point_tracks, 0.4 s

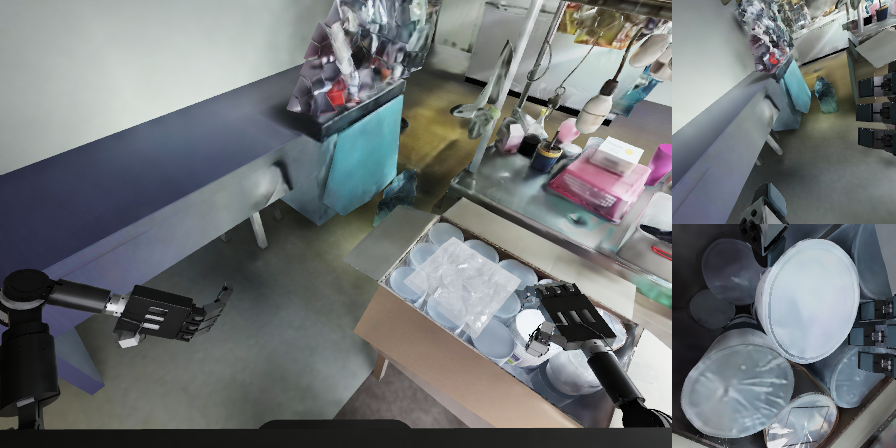R 539 295 856, 13 77 62, -63 55 -55, 114, tips -110 -39 145, -161 -173 130, -126 -183 133, -107 -211 121. L -412 188 829, -30 -42 86, 95 -21 23, 114, tips -111 41 144, -161 175 129, -136 196 130, -109 215 121. Base. Camera 878, 0 -69 -72
0: (550.1, 306.8, 0.782)
1: (544.1, 316.6, 0.893)
2: (530.0, 353.7, 0.819)
3: (-0.110, -0.039, 0.145)
4: (-0.161, -0.173, 0.130)
5: (-0.126, -0.183, 0.133)
6: (-0.107, -0.211, 0.121)
10: (170.3, 328.9, 0.726)
11: (204.2, 290.0, 0.844)
12: (149.3, 303.5, 0.814)
13: (-0.111, 0.041, 0.144)
14: (-0.161, 0.175, 0.129)
15: (-0.136, 0.196, 0.130)
16: (-0.109, 0.215, 0.121)
base: (0.000, 0.000, 0.000)

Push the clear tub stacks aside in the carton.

0: (550.4, 306.8, 0.778)
1: (544.8, 316.5, 0.889)
2: (530.4, 353.8, 0.816)
5: (-0.127, -0.184, 0.132)
10: (170.2, 329.0, 0.726)
11: (204.2, 290.0, 0.844)
12: (149.2, 303.5, 0.814)
15: (-0.135, 0.196, 0.130)
16: (-0.109, 0.215, 0.122)
